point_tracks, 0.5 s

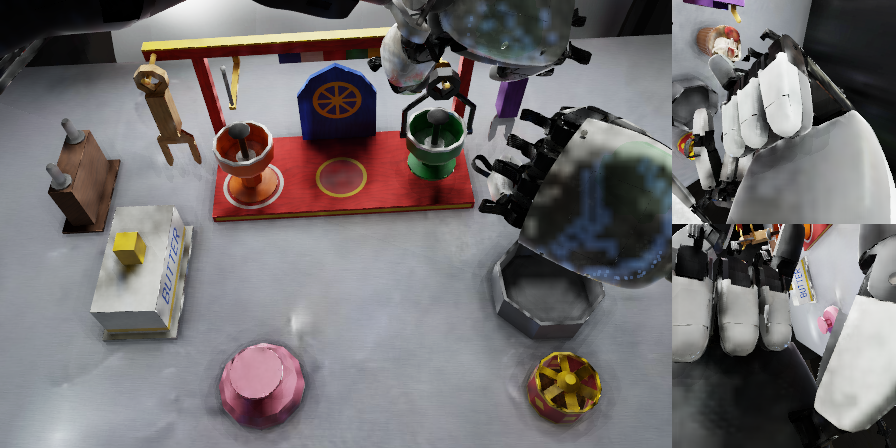R 168 -34 457, -24 13 96, 89 43 17, 44, tips 43 107 69, 45 38 76, 27 74 5, 40 74 -9, 51 73 -27. L 102 -126 465, 6 62 78, 100 -6 -3, 49, tips 34 -110 71, 35 -35 74, 12 -75 5, 24 -76 -10, 38 -77 -26. Camera 491, -5 -56 -82
0: (661.3, 142.7, 0.342)
1: (510.4, 164.8, 0.452)
2: (575.5, 199.3, 0.463)
3: (0.043, 0.107, 0.069)
4: (0.045, 0.038, 0.076)
5: (0.027, 0.074, 0.005)
6: (0.040, 0.074, -0.009)
7: (0.051, 0.073, -0.027)
10: (480.2, -80.2, 0.371)
11: (502.1, 68.4, 0.464)
12: (417.6, 74.2, 0.466)
13: (0.034, -0.110, 0.071)
14: (0.035, -0.035, 0.074)
15: (0.012, -0.075, 0.005)
16: (0.024, -0.076, -0.010)
17: (0.038, -0.077, -0.026)

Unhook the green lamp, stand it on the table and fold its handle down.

0: (598.7, 176.6, 0.377)
1: (506.6, 163.5, 0.495)
2: (570.5, 161.0, 0.494)
3: (0.043, 0.106, 0.069)
4: (0.046, 0.040, 0.075)
10: (471.5, -79.7, 0.375)
11: (492.6, 67.4, 0.468)
12: (412.9, 73.3, 0.470)
13: (0.034, -0.111, 0.072)
